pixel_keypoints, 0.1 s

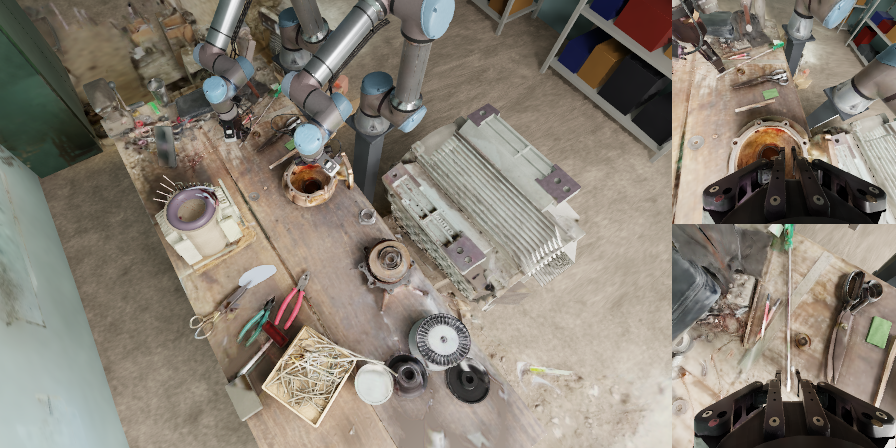R -381 -343 1599, 5 34 94, 91 37 -19, 23. L -73 -220 1392, 1 5 100, 94 -34 0, 12. Camera 1314, 1 -45 -89

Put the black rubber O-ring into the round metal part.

R396349504400371504411377503 L477394500
